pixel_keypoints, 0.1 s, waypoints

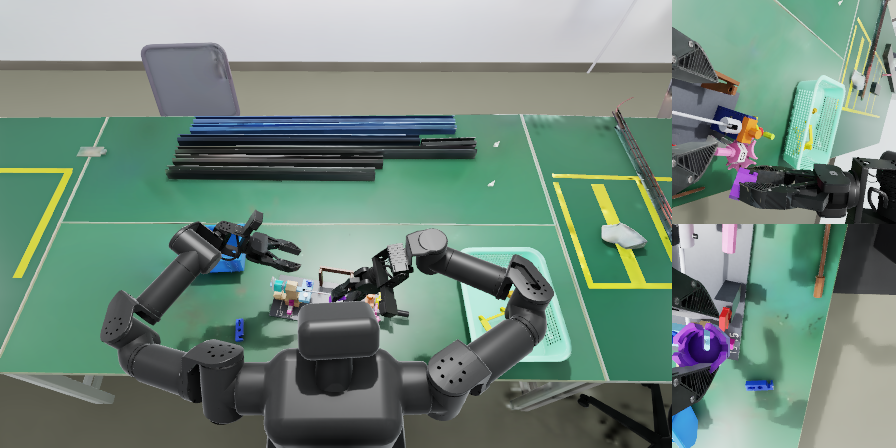R 7 228 1212, -61 52 59, -78 -30 -55, 43. L -118 109 1244, 88 30 36, 5 70 -71, 56. Camera 1384, -1 -54 -84

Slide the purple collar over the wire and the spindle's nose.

R547573544515592517511589534 L455527480485569499488532493
